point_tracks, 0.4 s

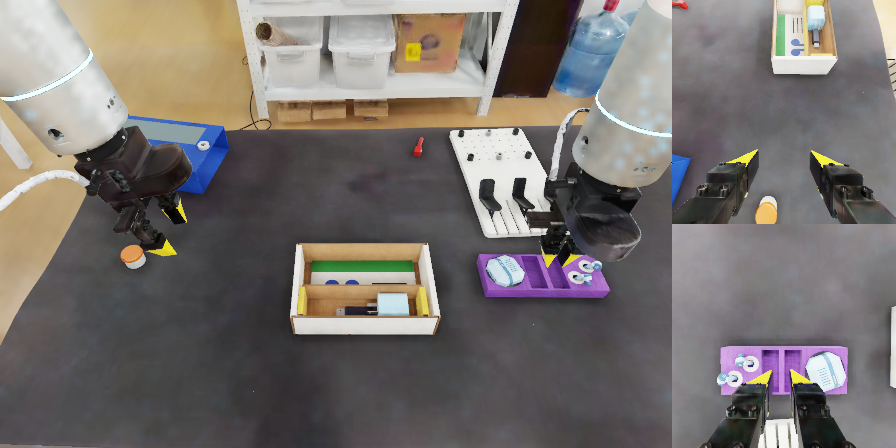R 335 50 663, 1 67 74, -100 0 1, 18. L -246 16 646, 23 66 72, -2 74 -67, 58. Camera 595, -1 -67 -75
0: (588.0, 201.0, 0.574)
1: (567.4, 256.6, 0.663)
2: (542.1, 256.5, 0.663)
10: (124.4, 175.2, 0.560)
11: (163.7, 255.1, 0.620)
12: (177.9, 215.7, 0.672)

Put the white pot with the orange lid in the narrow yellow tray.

0: (588.1, 201.0, 0.574)
1: (567.2, 256.6, 0.663)
2: (542.3, 256.5, 0.663)
10: (96.5, 166.4, 0.570)
11: (130.9, 246.4, 0.632)
12: (146.9, 207.8, 0.685)
